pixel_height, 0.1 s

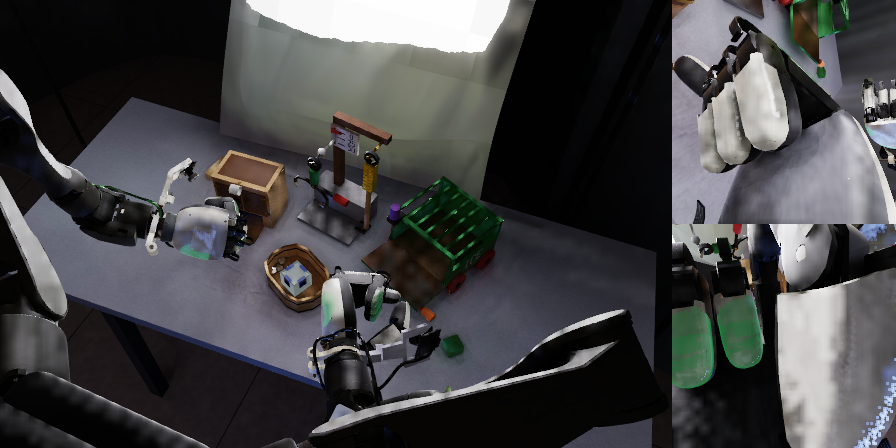R 90 738 450, 65 57 50, 50 16 -85, 2, tips 31 86 73, 35 61 76, 26 77 6, 42 73 -5, 58 70 -17. L -201 827 676, 21 82 53, 92 2 -39, 34, tips 18 -98 73, 21 -43 87, 10 -74 11, 26 -74 1, 43 -74 -10. Camera 880, 0 77 63, 100 0 0

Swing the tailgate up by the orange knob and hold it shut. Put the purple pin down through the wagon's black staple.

R411294154499515533512t500501500i500499501 L234220084496500499507t500500500i500500500
